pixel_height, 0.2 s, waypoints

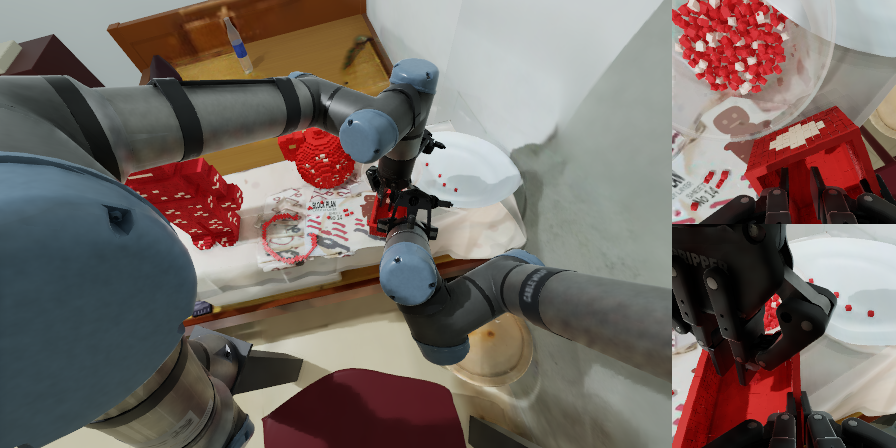R 92 584 308, 15 74 66, 97 2 -24, 7. L 50 580 357, -12 98 -16, 78 0 -63, 21. Camera 654, -12 88 47, 99 14 0

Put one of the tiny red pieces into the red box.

R406221069500500500493 L386200095500500500499
